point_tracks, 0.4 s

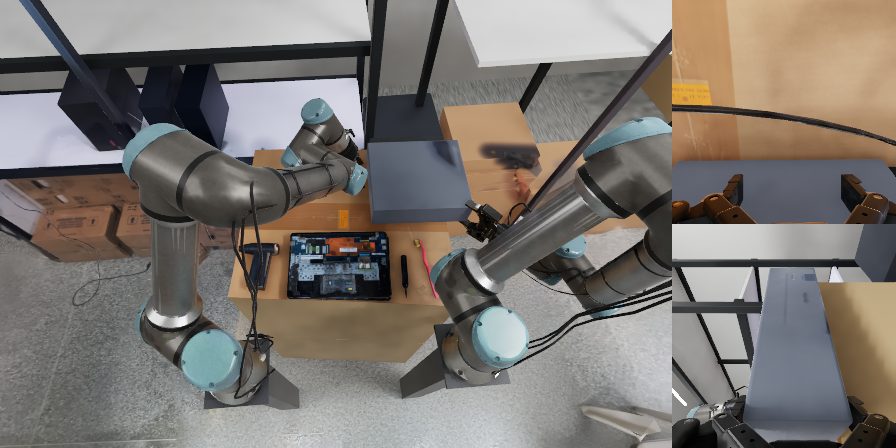R 390 -44 1132, -73 -59 34, 2 48 88, 87. L 82 -153 1174, 44 43 79, -2 -87 49, 88. Camera 1021, -2 -48 -88
0: (496.7, 233.3, 1.091)
1: (467.6, 200.6, 1.085)
2: (457.7, 218.4, 1.179)
10: (345.8, 154.4, 1.080)
11: (360.6, 162.7, 1.200)
12: (362.4, 190.0, 1.148)

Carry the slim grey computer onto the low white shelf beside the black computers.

0: (494.9, 232.1, 1.094)
1: (465.9, 199.5, 1.087)
2: (456.2, 217.4, 1.182)
10: (345.8, 154.5, 1.080)
11: (360.6, 162.9, 1.201)
12: (362.4, 190.1, 1.148)
